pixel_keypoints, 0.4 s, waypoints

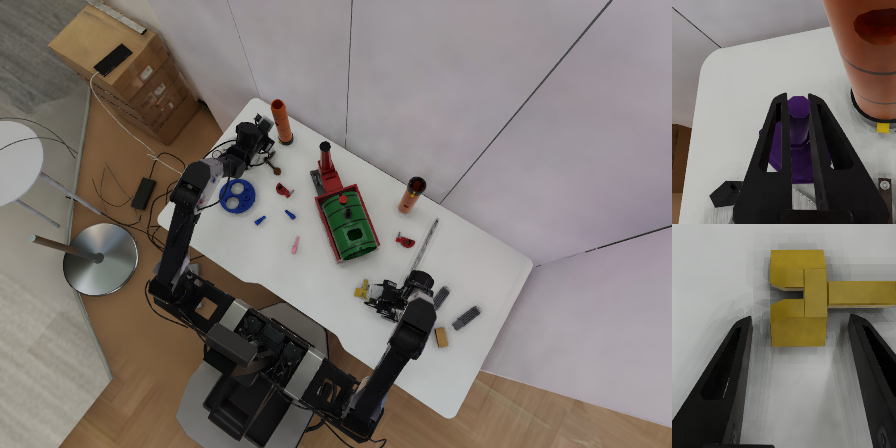R 112 234 1289, -67 0 74, 26 -94 24, 51. L -243 -333 1350, 24 -66 71, 80 55 24, 13. Camera 1323, 0 -26 -97

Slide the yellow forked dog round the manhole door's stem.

R561613501531619502535592500 L417384500432359499428354501
